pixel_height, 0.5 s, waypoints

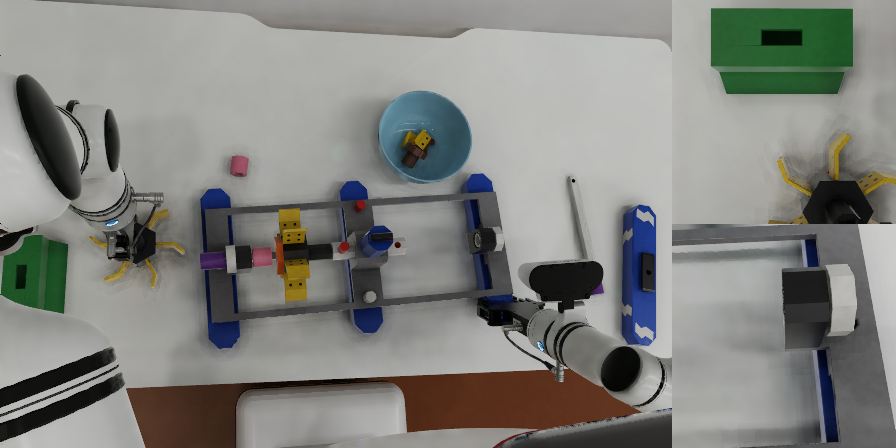R 408 870 91, -3 95 32, 99 -1 12, 44. L -141 780 166, -2 100 0, -4 0 100, 36. Camera 892, 16 96 23, 99 -17 0

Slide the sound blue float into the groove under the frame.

R499305022500500500513 L128233113500500500500
